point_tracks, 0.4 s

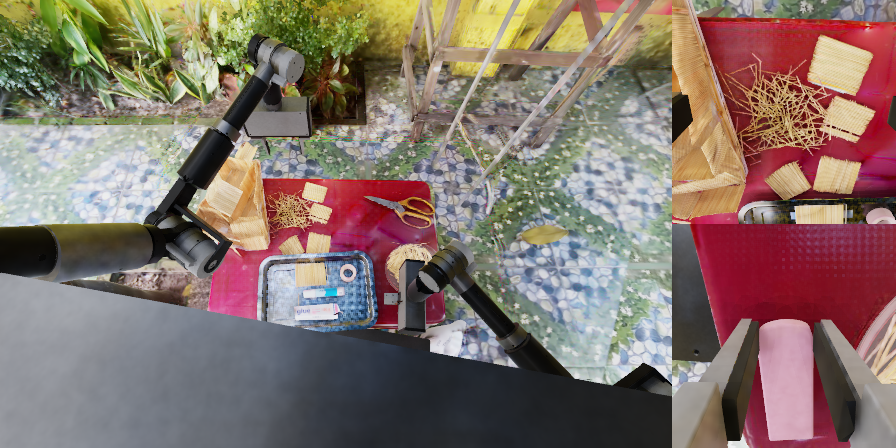R 170 214 829, 0 40 92, 10 -91 40, 22. L -134 -194 840, 0 40 92, 100 -1 0, 82. Base. Head 10 66. Camera 880, 0 -41 -91
0: (411.2, 297.5, 0.720)
1: (401.3, 314.7, 0.821)
2: (401.5, 298.4, 0.838)
10: (277.3, 117.9, 0.730)
11: (304.5, 150.0, 0.840)
12: (265.7, 150.3, 0.840)
base: (0.000, 0.000, 0.000)
head: (0.176, 1.151)

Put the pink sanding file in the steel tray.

0: (413.7, 294.6, 0.697)
1: (403.0, 310.9, 0.800)
2: (403.3, 297.0, 0.814)
10: (277.3, 117.8, 0.730)
11: (304.5, 149.9, 0.840)
12: (265.7, 150.2, 0.840)
